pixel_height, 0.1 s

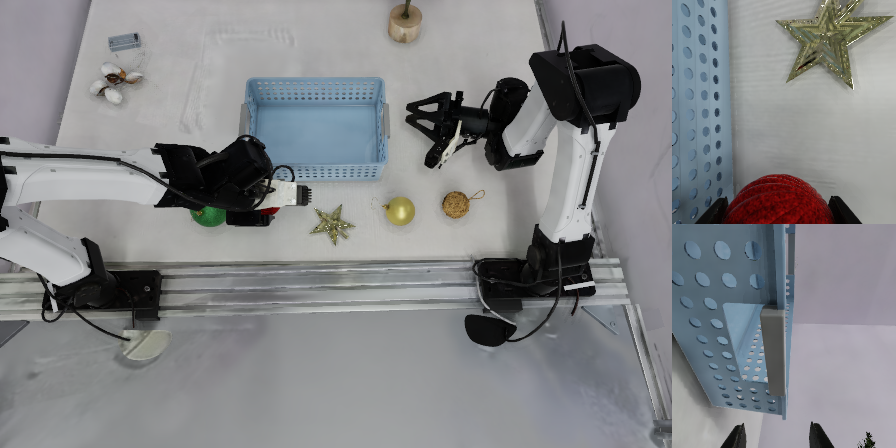R 157 791 562, -97 9 23, -9 -100 1, 35. L -123 800 373, 37 88 29, -1 32 -95, 57. Camera 876, 0 93 38, 100 0 0

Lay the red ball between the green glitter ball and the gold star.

R413114085500500500499 L269203068500501500494
